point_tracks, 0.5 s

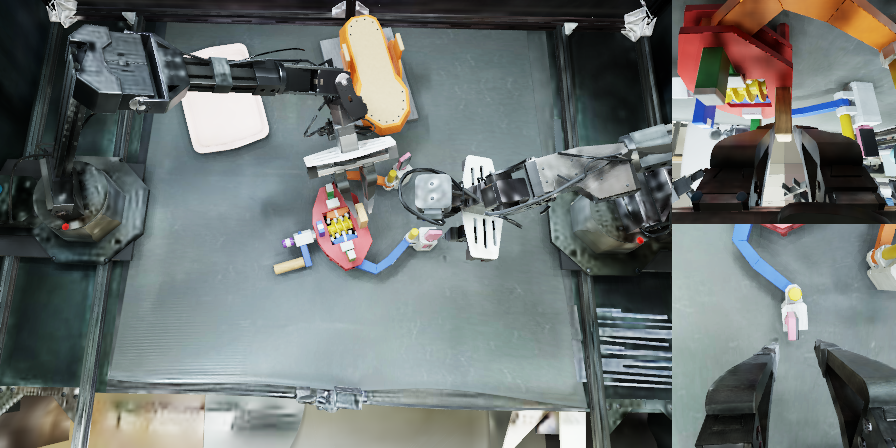R 178 3 840, -35 25 90, 4 -96 28, 27. L 42 -23 899, 20 87 46, 96 -26 8, 14. Camera 937, 1 -28 -96
0: (493.6, 204.4, 0.732)
1: (447.5, 239.9, 0.834)
2: (446.9, 211.6, 0.847)
10: (347.7, 144.8, 0.844)
11: (370.3, 207.7, 0.900)
12: (351.2, 212.9, 0.898)

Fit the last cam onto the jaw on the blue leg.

0: (500.8, 198.4, 0.724)
1: (453.6, 235.4, 0.825)
2: (452.6, 206.7, 0.839)
10: (348.3, 145.2, 0.846)
11: (366.8, 208.8, 0.903)
12: (355.7, 211.8, 0.901)
